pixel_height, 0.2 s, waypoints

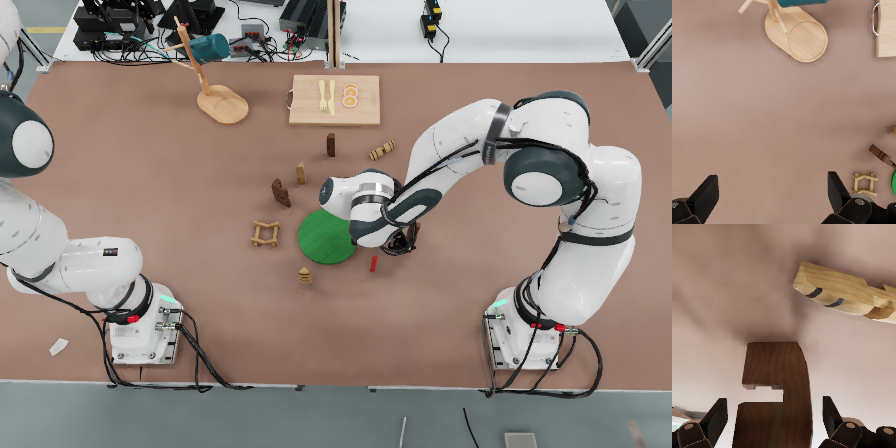R 215 1060 487, 71 71 -2, 2 1 100, 81. L -487 627 822, -3 100 -4, 100 2 -5, 90. Camera 1123, -1 90 44, 100 1 0

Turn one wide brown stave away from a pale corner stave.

R412235065500500500501 L133032496500500500501
